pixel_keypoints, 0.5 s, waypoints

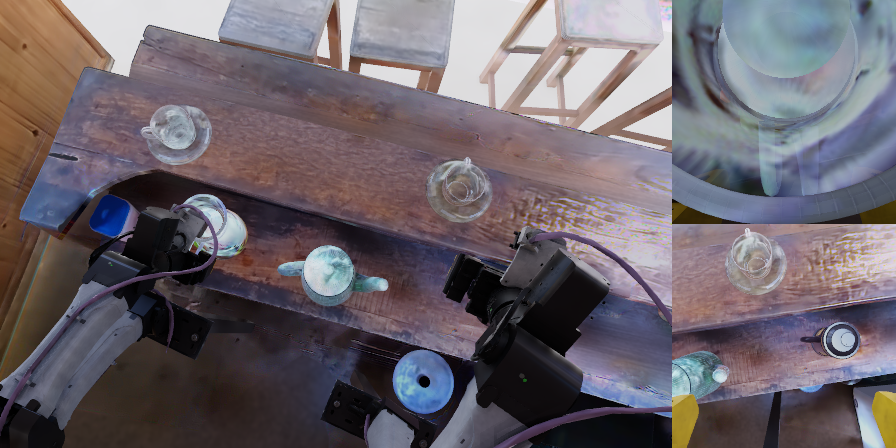R 230 82 654, 21 -23 95, 92 38 -11, 94. L -297 57 968, 16 -10 98, 90 43 -10, 67. Camera 1121, 0 -23 -97

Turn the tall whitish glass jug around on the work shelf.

L329555514376554513342528512
